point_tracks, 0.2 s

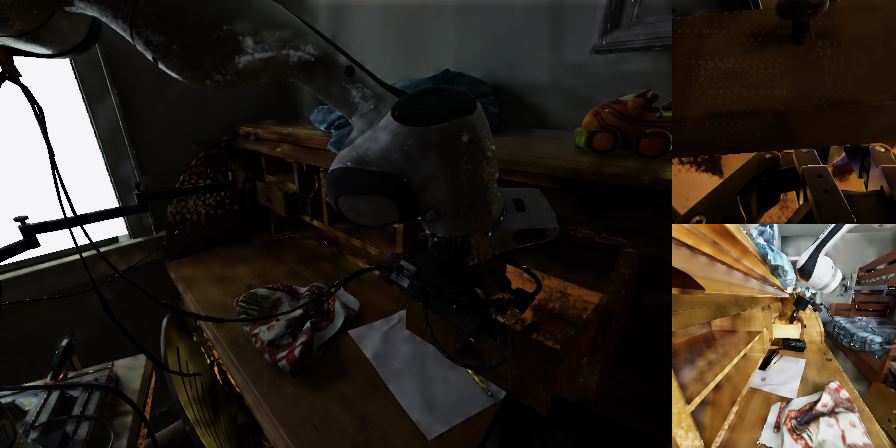R 226 132 489, 42 69 58, -56 -31 77, 23. Camera 521, -7 -92 -39
0: (474.1, 262.0, 0.419)
1: (502.0, 320.4, 0.473)
2: (475.5, 305.3, 0.506)

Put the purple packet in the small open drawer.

0: (474.1, 261.1, 0.419)
1: (494.7, 315.1, 0.482)
2: (482.4, 308.1, 0.497)
